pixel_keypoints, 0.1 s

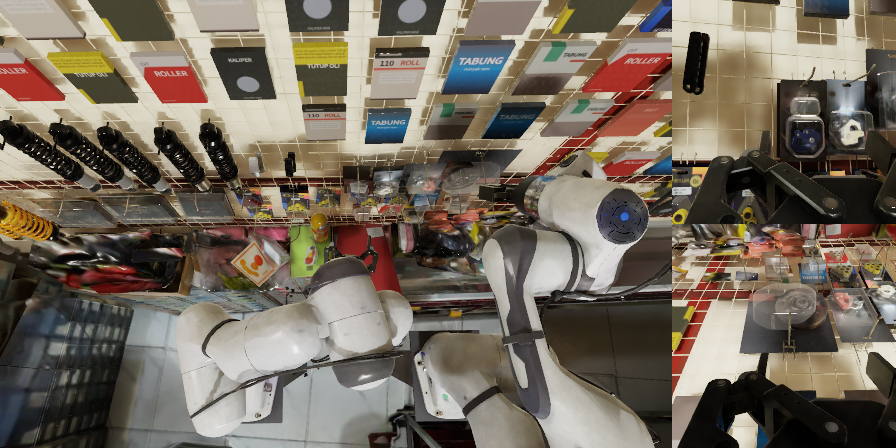R 361 -74 830, 0 -19 98, -100 1 0, 88. L 47 27 1092, 8 -99 -11, 100 9 -4, 88. Camera 1640, -1 -30 -95

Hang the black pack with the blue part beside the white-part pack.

done
